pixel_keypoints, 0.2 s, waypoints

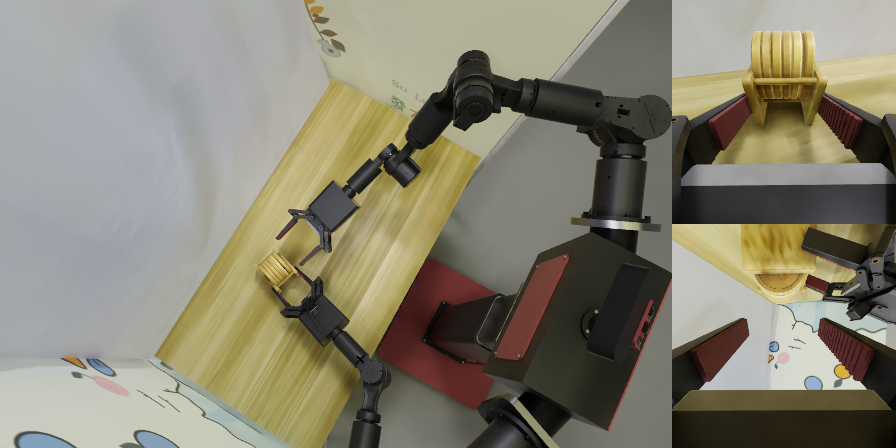R -123 73 1345, -70 69 19, 67 72 -16, 85. L -141 156 1439, -64 -57 52, 72 -67 15, 75. Camera 1478, 0 -21 -98

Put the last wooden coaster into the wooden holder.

R485492496440517496468563495 L477625500463567499440598500
